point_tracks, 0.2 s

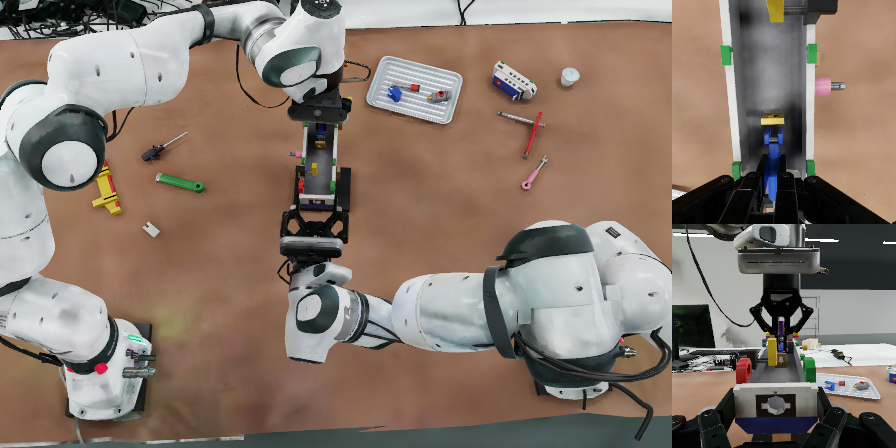R -41 -57 1120, 4 -91 42, 100 4 -2, 77. L -34 -230 1186, -3 40 92, -100 -6 0, 13. Camera 1221, 0 -43 -90
0: (313.8, 248.8, 1.069)
1: (294.8, 197.1, 1.121)
2: (339.2, 198.6, 1.119)
10: (321.3, 91.0, 1.076)
11: (314.2, 123.7, 1.186)
12: (328.6, 124.6, 1.186)

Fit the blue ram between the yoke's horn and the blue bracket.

0: (313.9, 248.8, 1.069)
1: (303.9, 197.3, 1.120)
2: (330.1, 198.2, 1.119)
10: (319.3, 96.1, 1.076)
11: (316.2, 127.7, 1.187)
12: (324.9, 128.0, 1.187)
